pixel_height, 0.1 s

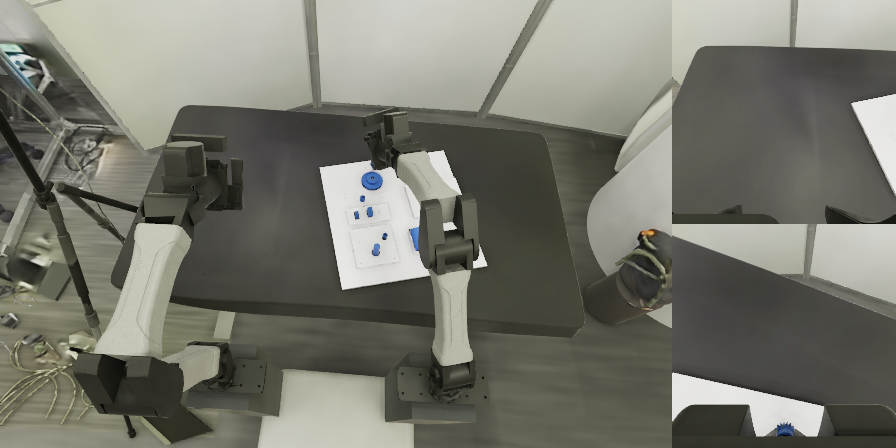R 113 878 670, -28 68 68, 93 1 37, 12. L -244 702 444, 3 66 75, 100 1 -5, 73. Camera 934, 0 88 47, 100 0 0

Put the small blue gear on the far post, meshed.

R375163053499500500488 L223196233500500500501
